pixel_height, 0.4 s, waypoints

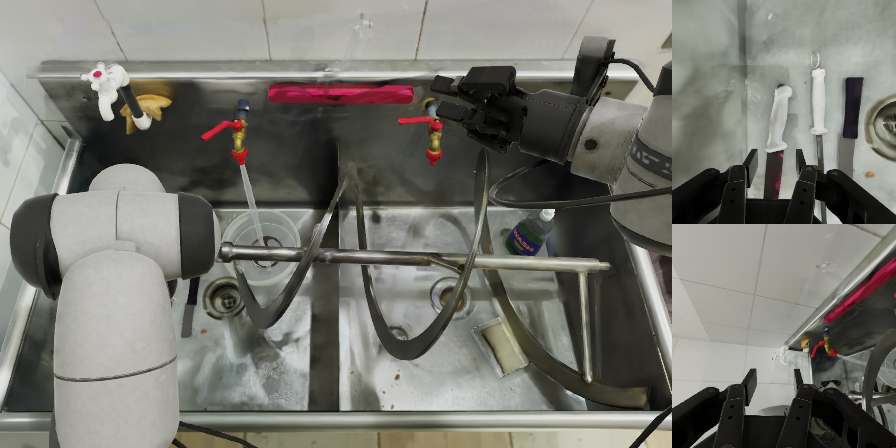R 142 468 433, -79 26 55, 31 95 0, 45. L -486 1107 411, -28 96 5, 96 28 2, 46. Camera 1250, 0 88 47, 100 0 0

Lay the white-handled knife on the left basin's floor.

R444098782500500500499 L142273251504502470501
